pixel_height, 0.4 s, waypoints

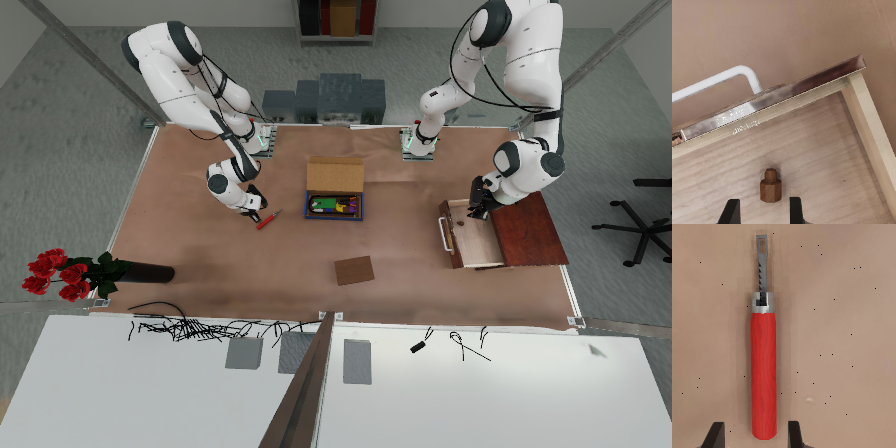R -422 950 348, 0 100 0, 67 0 -74, 39. L 587 821 320, -3 100 0, 32 1 95, 30. Camera 1063, -1 95 31, 100 1 0

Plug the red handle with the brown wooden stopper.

R257217113500500500499 L479216234500503497501
